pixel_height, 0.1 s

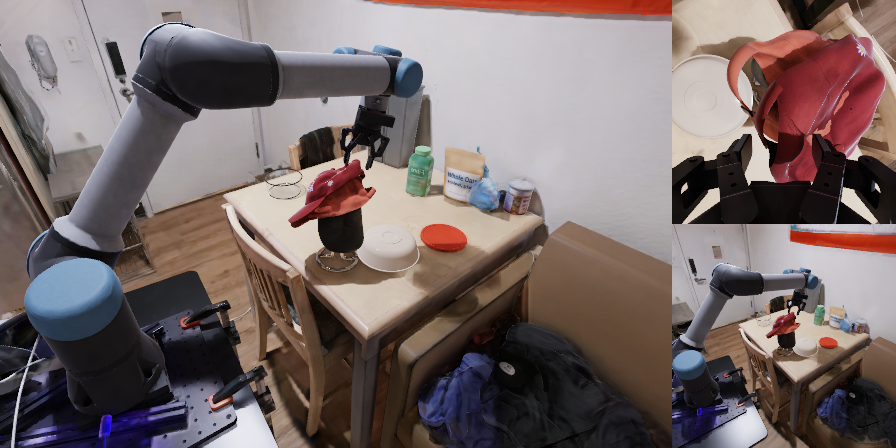R 64 440 956, -23 97 -10, -97 -23 -7, 54. Camera 754, 0 56 83, 100 0 0

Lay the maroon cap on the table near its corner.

R357162316500500499500
